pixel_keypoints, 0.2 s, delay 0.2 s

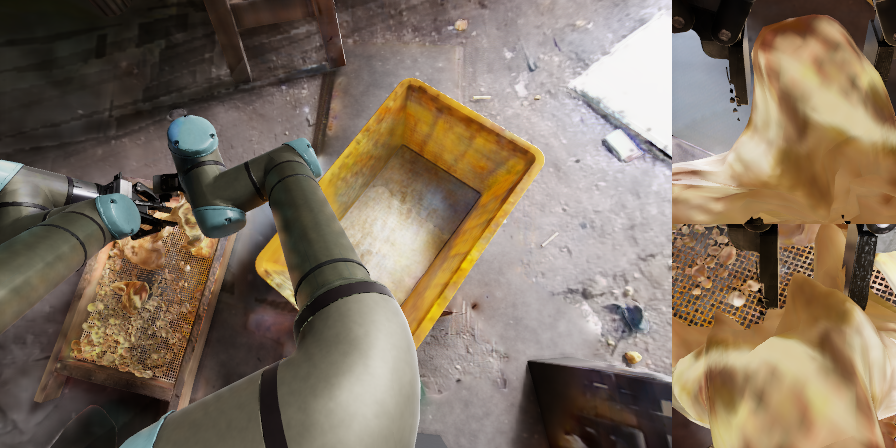R -322 -25 780, -30 37 88, -20 -93 32, 60. L -407 -16 771, 50 17 85, 20 93 -31, 31. Camera 967, -6 -26 -96

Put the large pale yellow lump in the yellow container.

R375443451378498460378456458 L288457459341491464343465462
